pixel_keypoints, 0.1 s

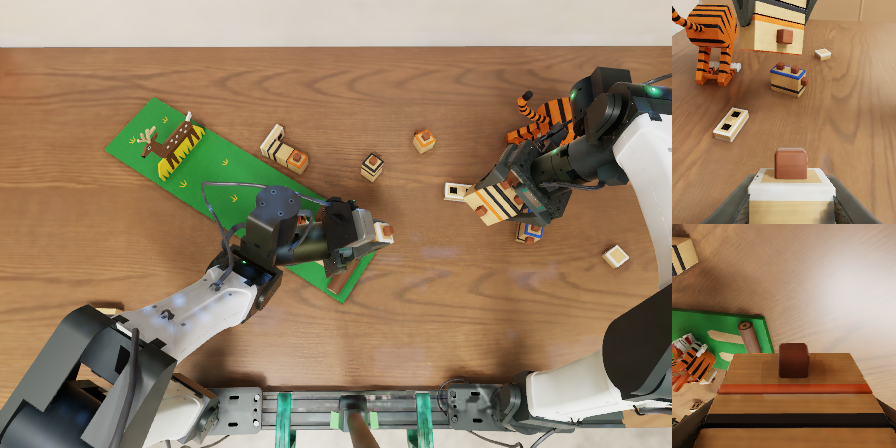R 248 -39 652, -46 29 84, 69 71 14, 63. L 67 17 652, 94 -10 32, 20 93 -30, 31. Camera 784, 0 -33 -95

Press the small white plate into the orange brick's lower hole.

R714426459624442448634482433 L469529500545525507541507493
